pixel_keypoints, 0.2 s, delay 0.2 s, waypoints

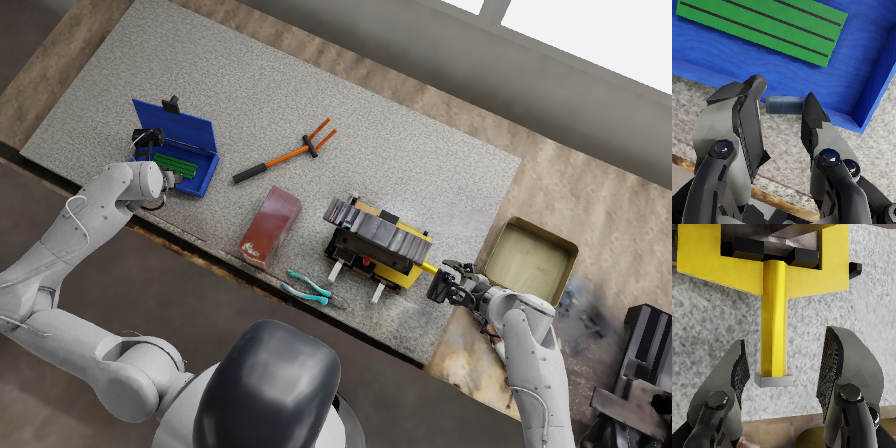R 253 115 1208, -51 -33 79, 41 -90 -11, 45. L -411 -112 1289, 1 -10 99, 100 -6 -1, 20. Camera 1262, 0 -29 -96

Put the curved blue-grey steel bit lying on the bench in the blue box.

R644606500602590500612557501 L310412506328407505321412504
